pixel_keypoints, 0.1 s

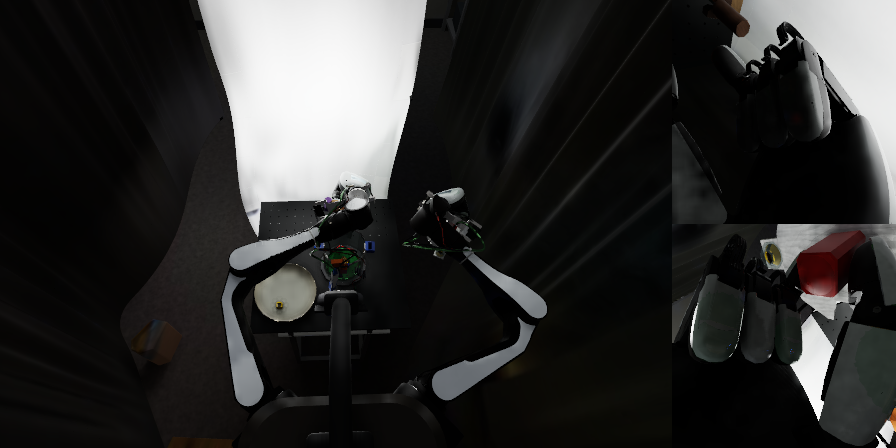R 337 17 1117, 3 58 82, -44 74 -51, 26, tips 39 97 69, 43 48 76, 23 76 1, 39 72 -12, 53 71 -25. L 39 -39 1154, 23 55 80, 6 -83 55, 29, tips 33 -101 76, 36 -49 83, 15 -76 10, 30 -76 -4, 44 -76 -15. Camera 1157, 1 -54 -84

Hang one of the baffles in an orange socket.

R623471500614505494612512506t501500500i500500500m500500500r500500500 L500452498510477500509500497t500500500i500500500m500500500r500500500
